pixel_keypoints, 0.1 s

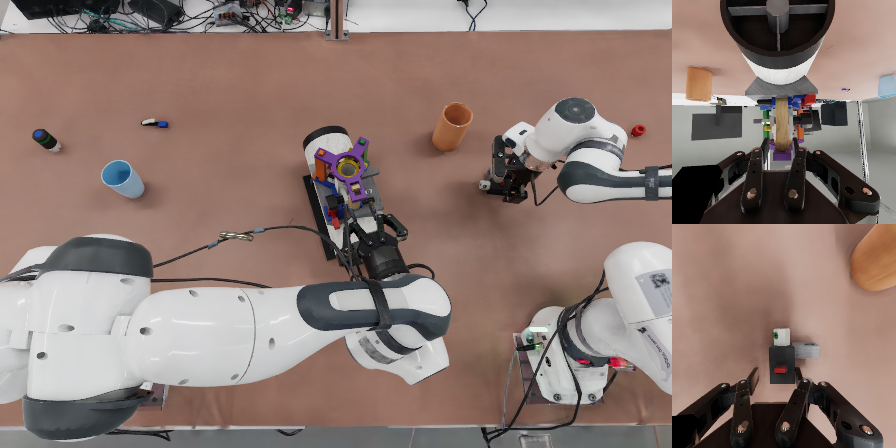R 480 -97 1118, 1 37 93, 12 -92 37, 58. L 54 -28 841, -28 -79 55, -96 27 -10, 38. Camera 1038, 0 -35 -94

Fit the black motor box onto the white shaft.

R685415508667463510666430506 L545551500511487500539474500
